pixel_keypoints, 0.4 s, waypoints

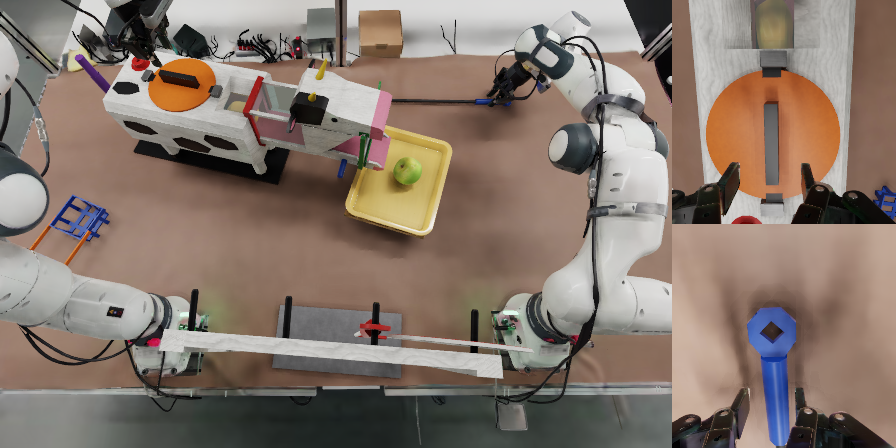R 577 -465 1249, -32 32 89, -3 94 -35, 38. L -422 -409 809, 2 35 94, -25 91 -33, 51. Camera 1040, -2 -35 -94

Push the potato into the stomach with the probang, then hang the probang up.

R678284505652311503654326506 L297177500321262502332234499
